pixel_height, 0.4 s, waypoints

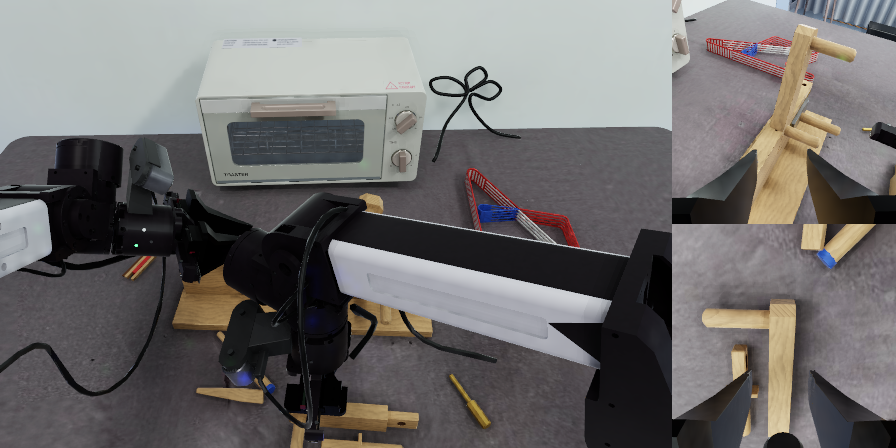R -15 542 298, 1 100 0, 7 0 100, 35. L -109 439 444, 88 37 29, 37 -14 -92, 32. Camera 606, 0 69 73, 100 0 0

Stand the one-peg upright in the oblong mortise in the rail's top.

R324409026500500500501 L245237167500500500501
